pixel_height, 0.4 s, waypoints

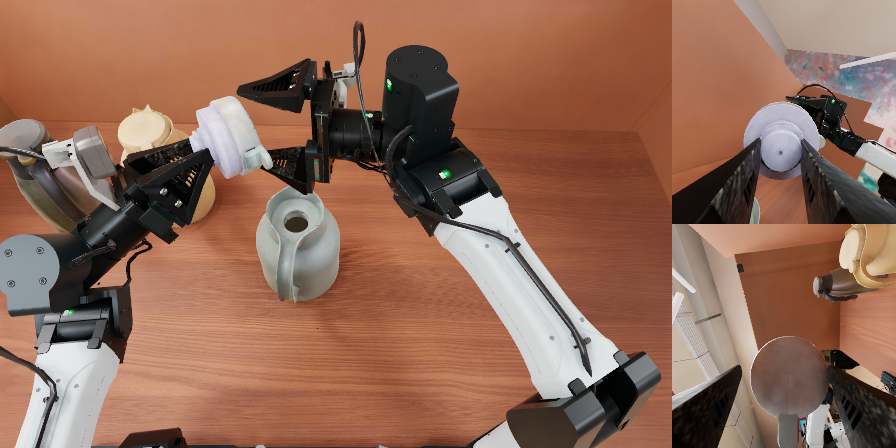R -83 375 340, -99 5 13, 3 99 -16, 93. L -144 379 305, 72 -31 62, 50 -39 -78, 36. Camera 840, 2 87 50, 100 -2 0

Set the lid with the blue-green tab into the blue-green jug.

R254131460499499500501 L198153461500500500476
